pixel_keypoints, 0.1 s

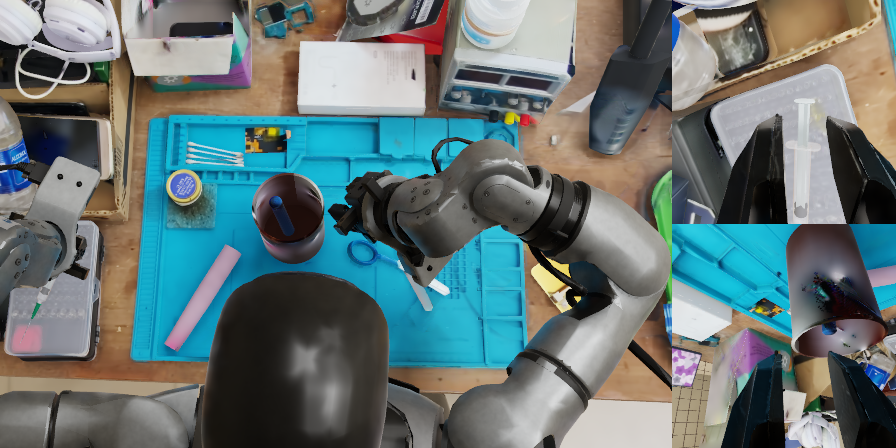R 9 -23 838, -45 -10 89, -65 72 -25, 25. L -300 19 915, -9 -5 100, 92 37 10, 23. Camera 955, 0 -26 -97

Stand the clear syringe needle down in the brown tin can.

R570481500523441501493493499 L205541507242533505225524507
